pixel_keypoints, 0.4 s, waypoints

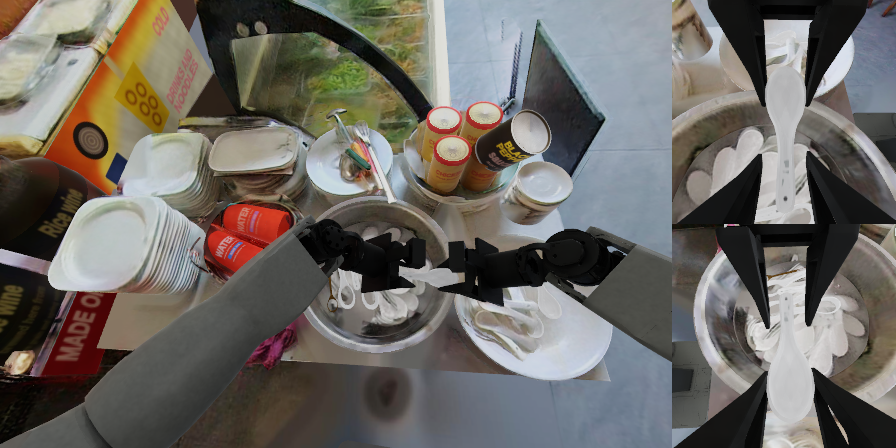R 206 103 559, -58 27 77, 13 -90 41, 38. L 141 100 575, 79 34 50, -12 90 -42, 38. Base. Camera 737, -14 -43 -89

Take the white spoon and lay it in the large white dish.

R673567501608601503607561498 L525551486572602485572554489 B500500500
